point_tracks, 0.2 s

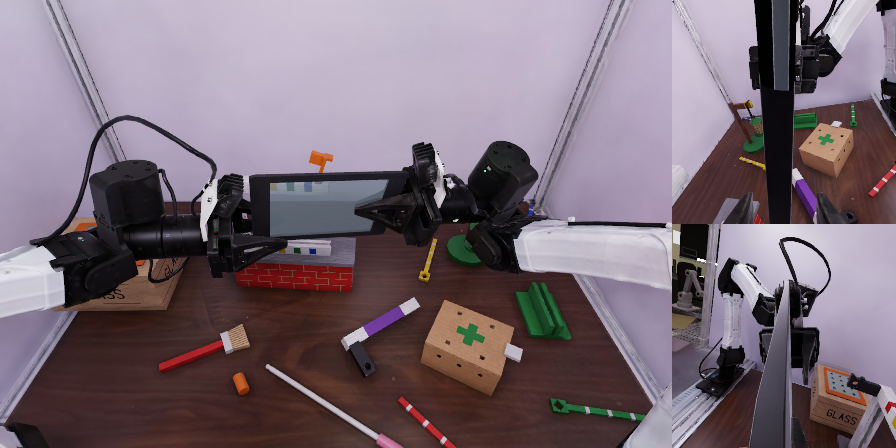R 38 -22 527, -98 5 -21, -16 -81 56, 4. L -84 11 539, 98 -4 21, 16 81 -56, 38. Camera 663, -1 -77 -64
0: (444.0, 204.7, 0.552)
1: (365.7, 214.8, 0.520)
2: (362.1, 201.0, 0.534)
10: (185.9, 236.2, 0.514)
11: (277.9, 249.6, 0.523)
12: (274.9, 215.2, 0.556)

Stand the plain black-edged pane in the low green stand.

0: (444.0, 204.7, 0.552)
1: (365.4, 213.7, 0.521)
2: (362.5, 202.2, 0.533)
10: (188.0, 233.7, 0.513)
11: (280.0, 247.4, 0.521)
12: (277.1, 212.3, 0.553)
